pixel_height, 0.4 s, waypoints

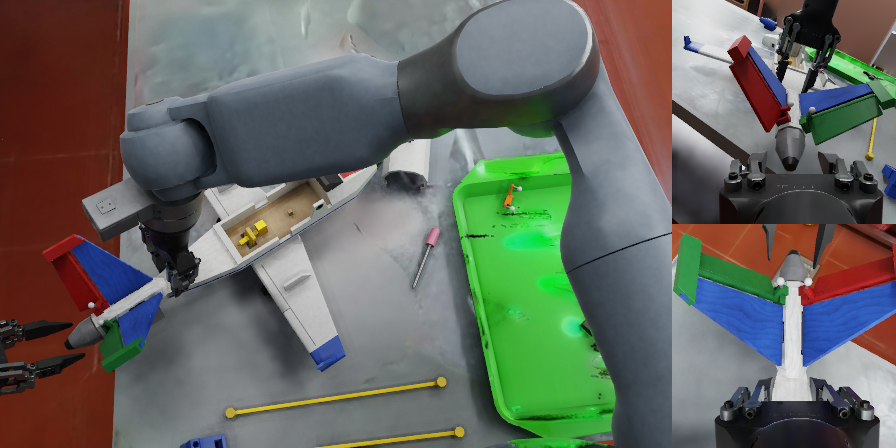R -232 825 280, -21 96 -16, -59 0 81, 39. L -356 822 195, 80 47 37, 54 -32 -78, 57. Camera 900, 0 91 41, 100 0 0

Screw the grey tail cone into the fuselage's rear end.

R170282075500500500488 L071341076499500499499
